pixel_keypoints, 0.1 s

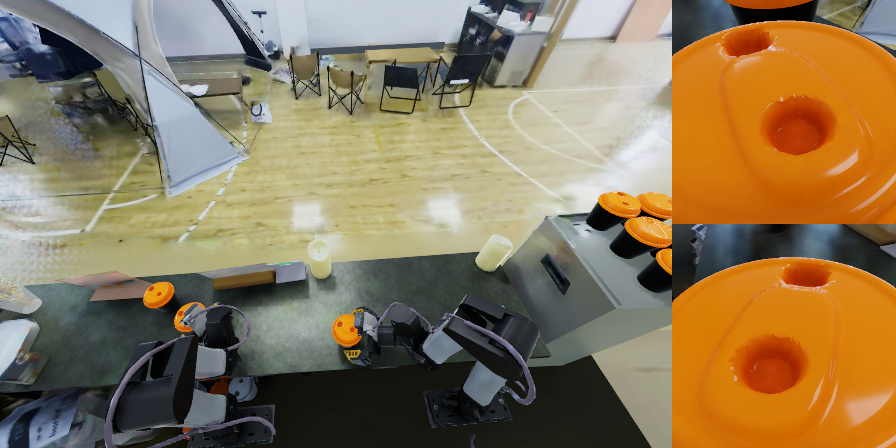R 43 330 779, -92 14 38, 15 -75 65, 94. L -427 309 814, -77 -10 63, 54 -64 55, 94. Camera 850, -2 -65 -76

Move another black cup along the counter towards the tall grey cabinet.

R554666500512689510516642491 L382669500375630492351666508
